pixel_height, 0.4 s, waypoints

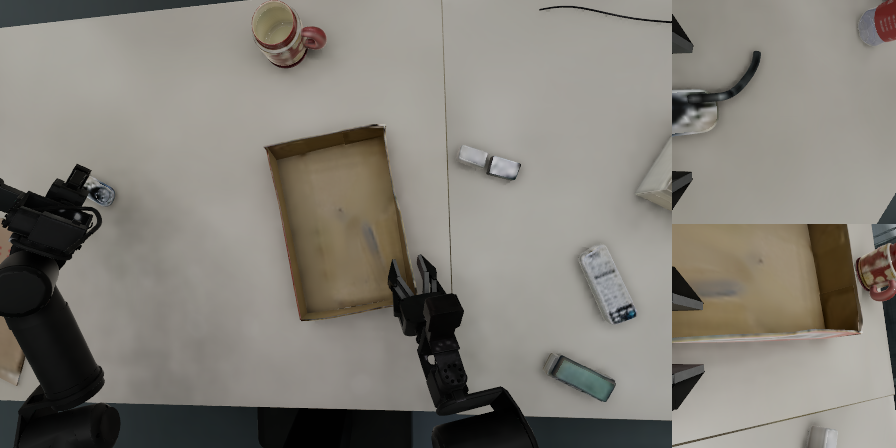R 43 691 -101, -24 64 73, 97 18 17, 42. L -621 668 41, -52 79 33, 54 0 84, 84. Camera 739, -13 99 -3, 99 13 0

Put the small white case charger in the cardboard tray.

R412262080500500500521 L072191071500500500501
